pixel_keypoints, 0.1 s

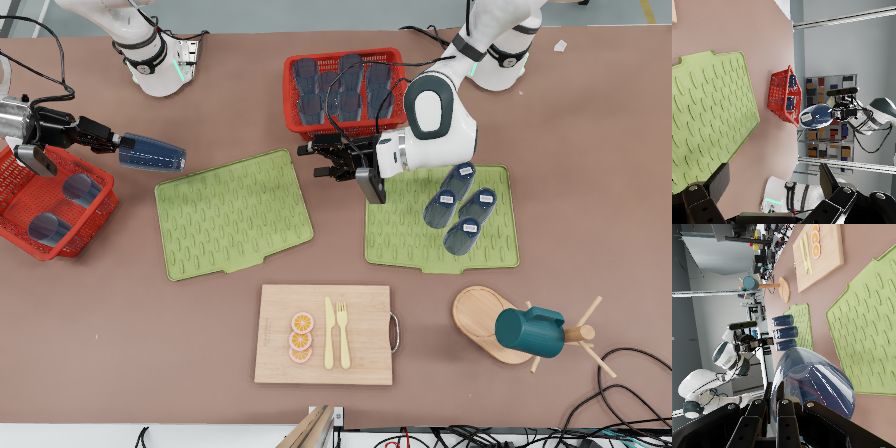R -442 -170 856, 96 18 23, -27 23 94, 8. L -67 -135 879, -94 7 32, -32 -39 -86, 90. Camera 1040, -3 -35 -93

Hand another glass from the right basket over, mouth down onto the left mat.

R251376500309380486312387478 L504401504442385477456425485
